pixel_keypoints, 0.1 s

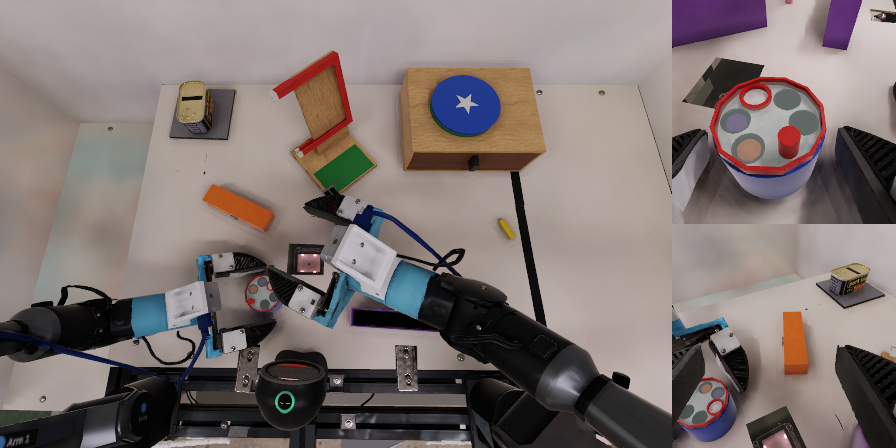R -57 23 436, -84 -30 45, 44 -86 25, 92. L -132 127 552, 85 -5 53, 22 94 -27, 89. Camera 585, -1 -28 -96

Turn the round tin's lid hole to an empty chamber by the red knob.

R535570500441579499479473501 L355623500433647502423563499
